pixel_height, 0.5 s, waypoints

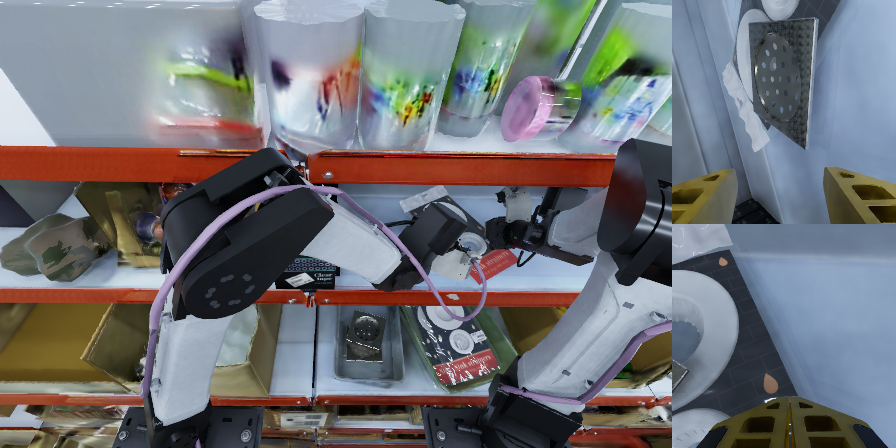R 376 523 503, -8 62 78, 99 0 11, 0. L 188 482 426, 37 53 76, -22 85 -48, 44. Camera 874, 1 72 70, 100 -2 0

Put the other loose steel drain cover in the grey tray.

R489233335496495501500 L426239386501497502501
